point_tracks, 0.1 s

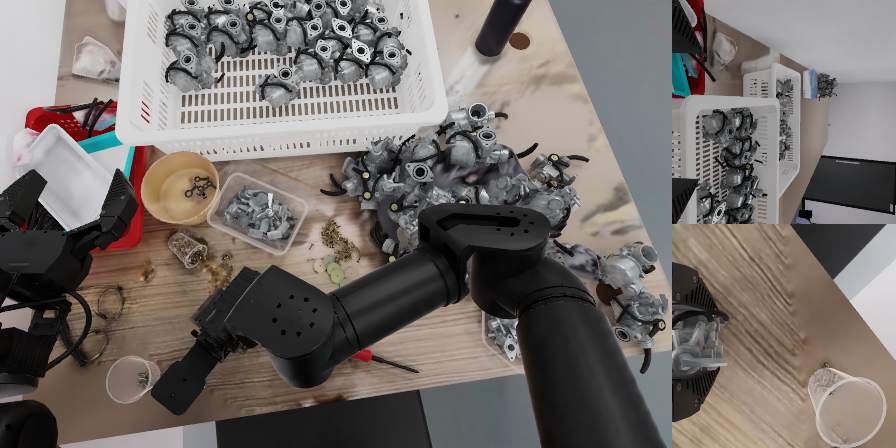R -201 190 672, -30 37 88, -79 -61 -2, 49. L -342 -79 521, 0 -85 53, 100 -1 -1, 108. Camera 728, 0 -29 -96
0: (224.8, 322.6, 0.566)
1: (237.6, 343.8, 0.673)
2: (206.4, 320.3, 0.671)
10: (50.6, 242.6, 0.457)
11: (132.0, 165.6, 0.521)
12: (38.9, 166.6, 0.521)

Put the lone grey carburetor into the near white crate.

0: (223.8, 321.1, 0.551)
1: (227.3, 335.6, 0.657)
2: (215.0, 326.4, 0.656)
